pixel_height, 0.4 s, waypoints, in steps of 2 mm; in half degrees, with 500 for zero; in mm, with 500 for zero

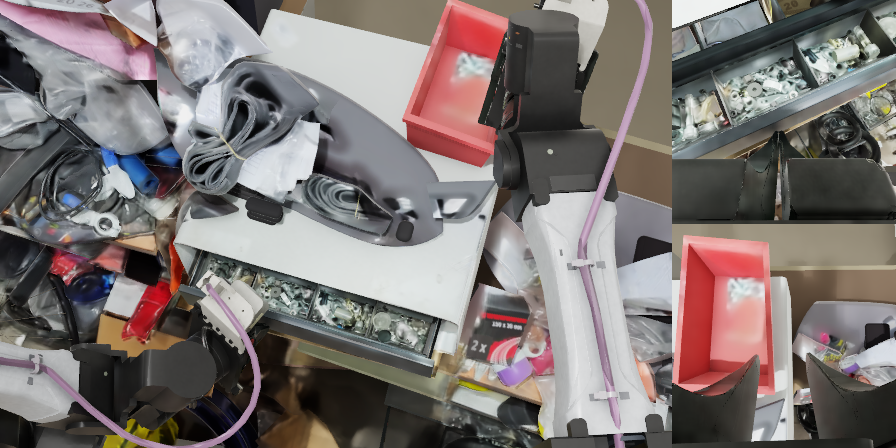R 202 765 504, 21 57 80, 96 5 -28, 40. L -90 984 318, 63 39 67, 73 -2 -68, 0. Camera 2197, 0 91 42, 100 0 0

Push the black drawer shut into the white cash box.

R516094719504497506501 L268303610503497502500
